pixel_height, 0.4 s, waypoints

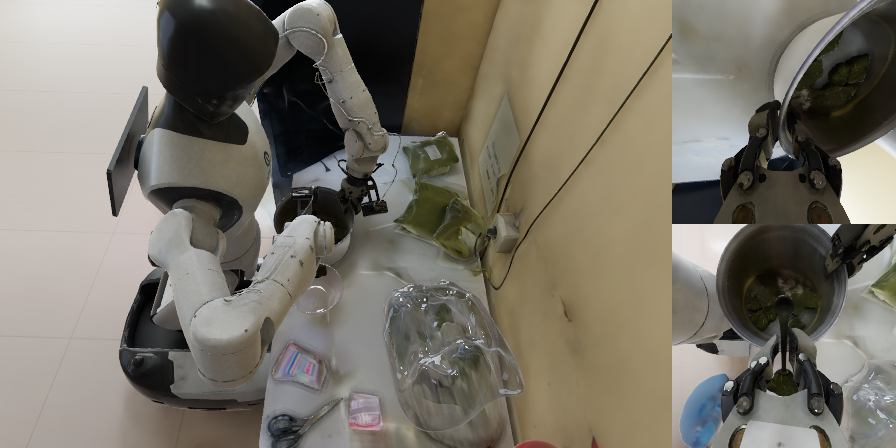R -51 963 675, 0 78 63, 100 -4 4, 14. L 40 1038 813, -18 97 -18, -88 -24 -40, 7. Camera 1147, 0 81 59, 100 -1 0

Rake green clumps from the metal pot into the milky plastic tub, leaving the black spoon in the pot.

R314245166528501504486 L347210109500500500493
